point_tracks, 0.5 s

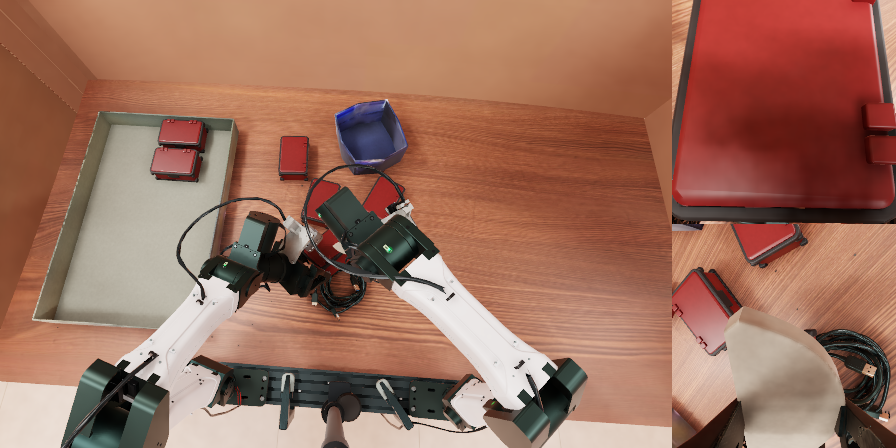R 47 35 717, -3 -3 100, 54 84 4, 45. L -45 93 808, 67 9 74, 62 47 -62, 72. Camera 893, 1 -33 -94
0: (368.4, 248.4, 0.597)
1: (351.7, 228.3, 0.716)
2: (370.1, 257.0, 0.719)
10: (270.2, 267.3, 0.720)
11: (328.1, 279.7, 0.780)
12: (302.7, 256.1, 0.837)

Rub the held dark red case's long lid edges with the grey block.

0: (354.5, 251.9, 0.608)
1: (345.6, 241.4, 0.727)
2: (351.6, 249.8, 0.728)
10: (267.3, 261.0, 0.724)
11: (324.0, 271.2, 0.778)
12: (312.2, 260.3, 0.817)
